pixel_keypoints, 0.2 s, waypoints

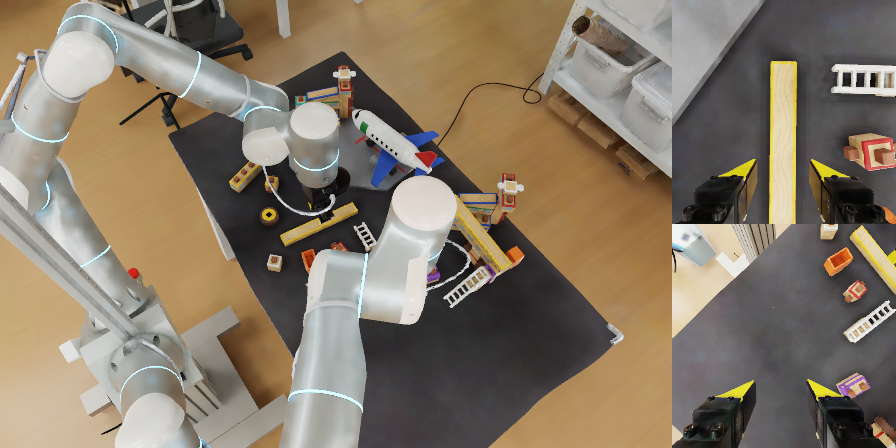R 135 153 1117, -1 50 86, 19 -85 49, 46. L -47 -26 1397, 0 50 87, 47 77 -44, 46. Camera 1260, 0 -50 -87

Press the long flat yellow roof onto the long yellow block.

R570572500561631498565585501 L483456518490506517479479516
